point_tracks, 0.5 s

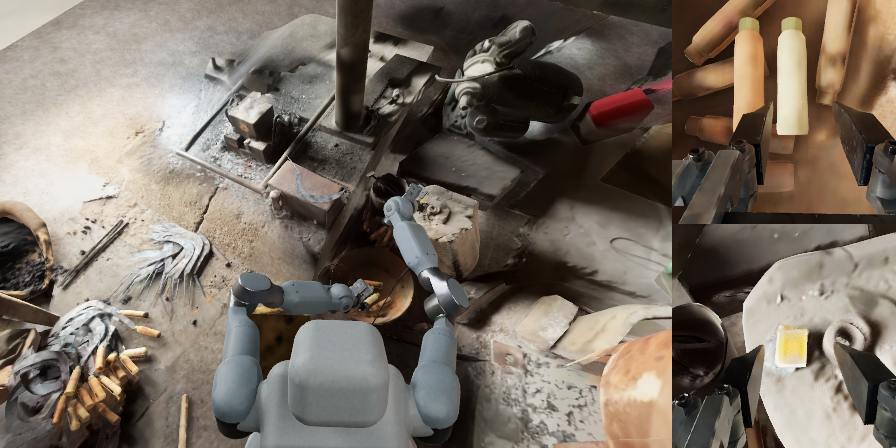R 354 -95 1523, 47 -15 87, 78 54 -32, 48. L 124 332 1568, 37 24 90, 60 68 -42, 39. Camera 1614, 2 -53 -85
0: (412.6, 204.2, 1.419)
1: (414.0, 196.9, 1.534)
2: (427.8, 205.4, 1.512)
10: (356.0, 300.0, 1.460)
11: (369.3, 306.6, 1.555)
12: (360.6, 296.1, 1.580)

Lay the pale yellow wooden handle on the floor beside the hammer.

0: (412.7, 204.2, 1.419)
1: (414.2, 197.0, 1.534)
2: (427.7, 205.4, 1.513)
10: (358.8, 300.1, 1.508)
11: (369.6, 307.4, 1.605)
12: (361.7, 298.0, 1.628)
